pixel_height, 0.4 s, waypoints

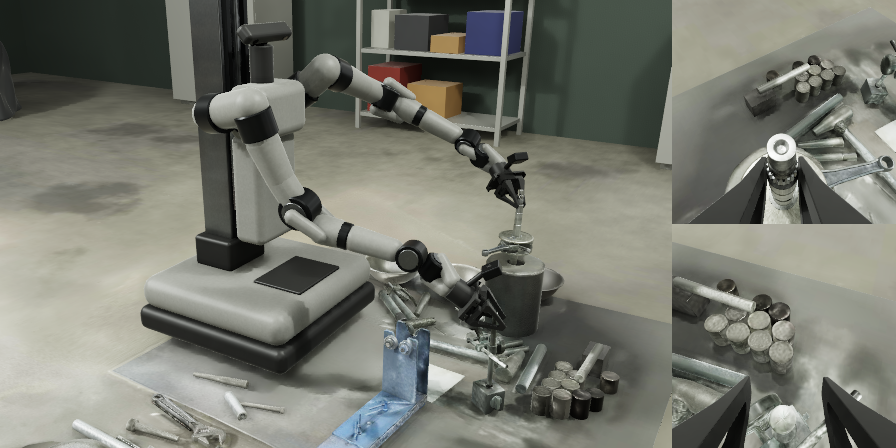R 369 718 1332, 82 55 -18, -22 0 -98, 44. L 505 576 1742, 30 54 -79, -93 -2 -36, 19. Base. Camera 947, 0 34 94, 100 0 0

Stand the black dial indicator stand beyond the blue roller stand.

R500321229500500500501 L520211350500499499481 B500500500
